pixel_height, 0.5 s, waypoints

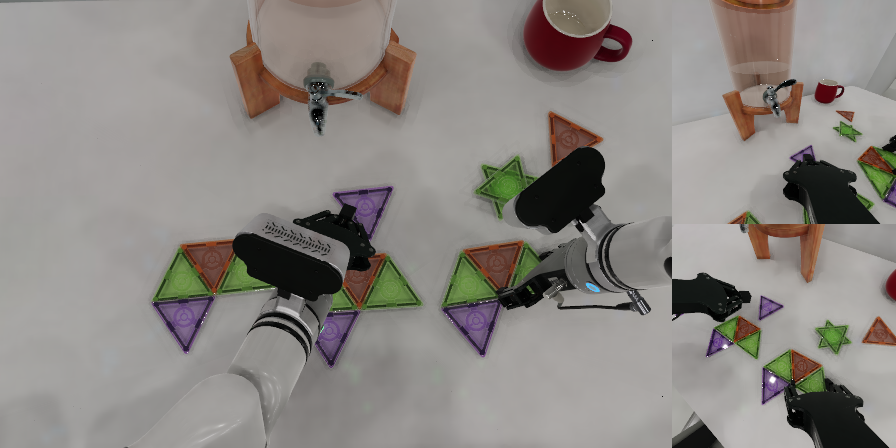R 214 910 184, -20 97 11, 78 9 62, 59. L 12 875 245, 30 61 73, 93 0 -37, 0. Camera 928, 0 97 26, 100 0 0

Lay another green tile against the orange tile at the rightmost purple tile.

R528277018500500500503 L347215053500500500500
